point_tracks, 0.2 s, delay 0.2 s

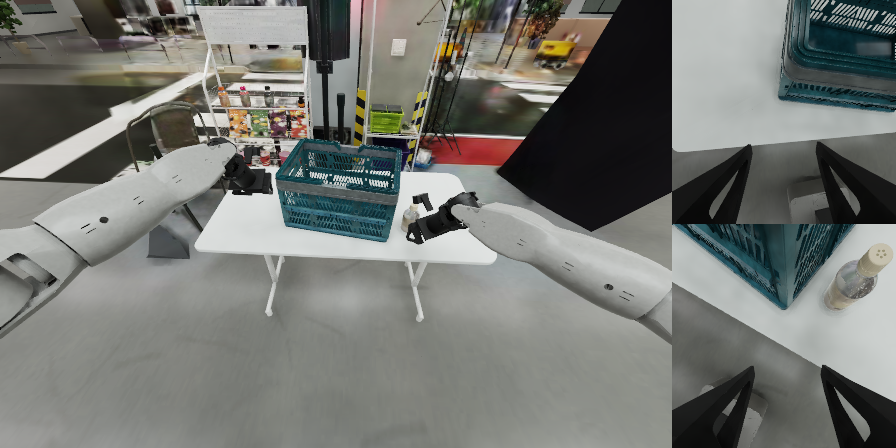R 265 32 771, -25 33 91, 90 -27 35, 70. L -242 -104 763, 15 28 95, 99 1 -16, 68. Base. Camera 715, 0 -72 -70
0: (441.8, 221.4, 0.662)
1: (406.5, 238.0, 0.755)
2: (428.2, 230.1, 0.786)
10: (240.9, 173.7, 0.649)
11: (273.7, 191.7, 0.755)
12: (248.1, 192.0, 0.770)
base: (0.000, 0.000, 0.000)

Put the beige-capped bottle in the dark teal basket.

0: (441.8, 215.6, 0.658)
1: (407.5, 233.2, 0.753)
2: (427.9, 225.0, 0.782)
10: (238.7, 159.1, 0.641)
11: (270.3, 180.5, 0.749)
12: (244.0, 180.3, 0.759)
